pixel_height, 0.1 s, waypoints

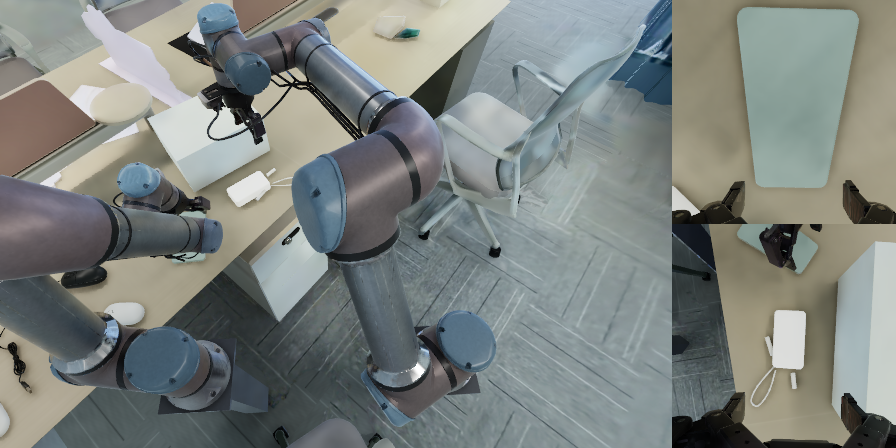R -234 705 703, 0 100 0, -64 0 77, 88. L -435 892 570, -4 94 34, -99 0 -13, 88. Camera 928, 0 86 51, 100 0 0

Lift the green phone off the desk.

R249133224500500500500 L191214023501500500500
